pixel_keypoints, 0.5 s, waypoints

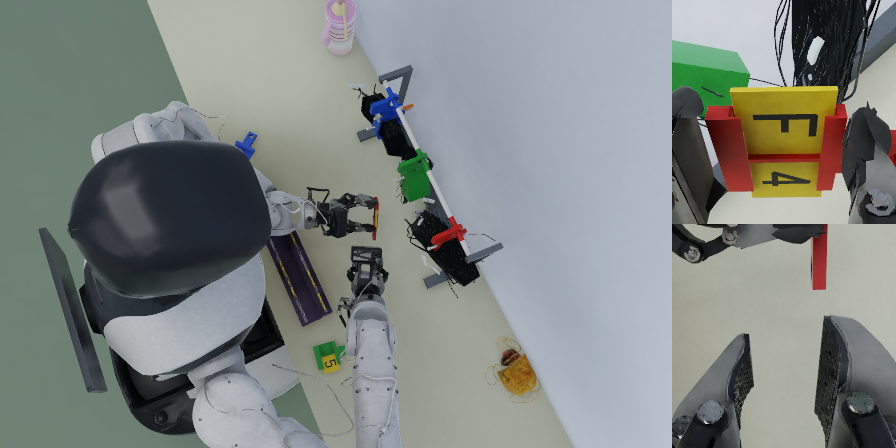R 79 82 1180, 3 -68 74, 100 5 1, 30. L 95 -24 1208, 100 2 2, -3 94 34, 59. Camera 1330, 1 -25 -97

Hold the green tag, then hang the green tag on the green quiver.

R522639489513591503530592503 L490485500537497485536476516
